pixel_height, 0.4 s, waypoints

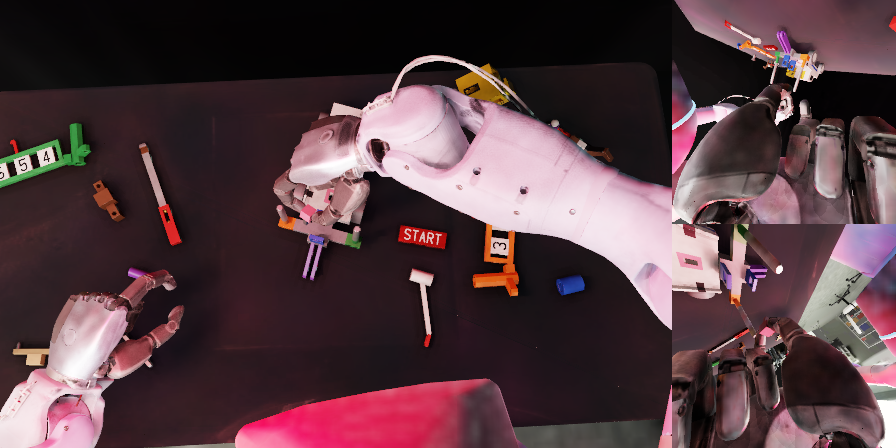R -38 776 178, -19 91 -37, 78 -9 -62, 13, tips -48 -78 196, -45 -98 196, -28 -75 101, -8 -76 93, 11 -84 84. L -219 796 64, 65 62 44, -25 -36 90, 24, tips -47 78 195, -45 111 193, -28 79 97, -7 80 91, 12 87 82. Camera 946, 0 98 20, 100 0 0

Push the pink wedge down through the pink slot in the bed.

R326193114540466492487t500500500i500500500 L173298149500500500502t500501500i500499500m500500500r500500500
